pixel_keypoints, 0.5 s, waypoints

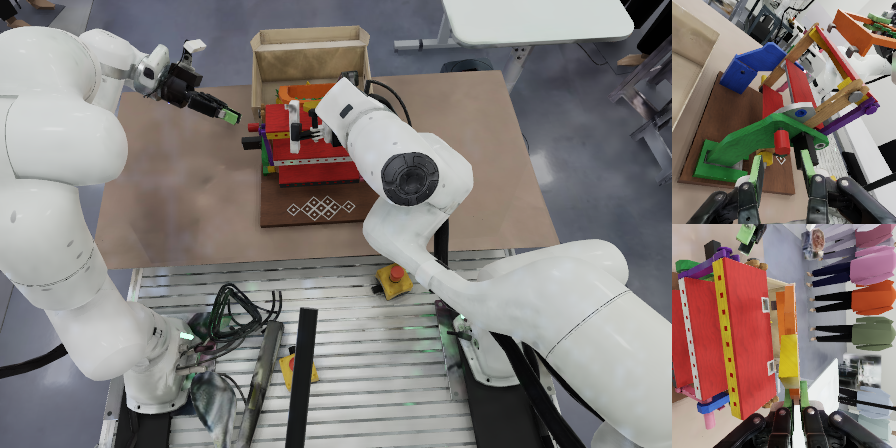R 7 -236 747, -24 -54 81, -4 -82 -57, 9. L -241 -251 947, 89 42 18, 3 34 -94, 40. Camera 939, -1 -43 -90

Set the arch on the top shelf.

R521347507503324503503308510 L351306500396344504402340496
